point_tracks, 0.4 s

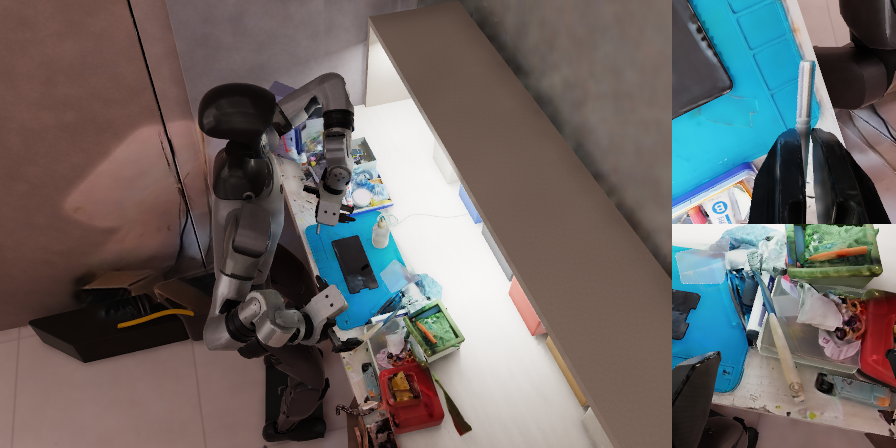R 23 191 1179, 71 7 70, 46 70 -55, 81. L -36 -10 1434, -29 64 71, -95 -27 -15, 5. Camera 1196, 0 -62 -78
0: (300.9, 326.7, 1.096)
1: (336.0, 303.5, 1.207)
2: (361.0, 345.4, 1.152)
10: (335.4, 184.2, 1.349)
11: (315.2, 218.1, 1.433)
12: (325.6, 221.0, 1.436)

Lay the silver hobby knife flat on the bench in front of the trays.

0: (300.9, 326.7, 1.096)
1: (336.1, 303.6, 1.207)
2: (361.0, 345.4, 1.151)
10: (323.6, 169.8, 1.396)
11: (307.4, 205.2, 1.479)
12: (315.4, 205.6, 1.485)
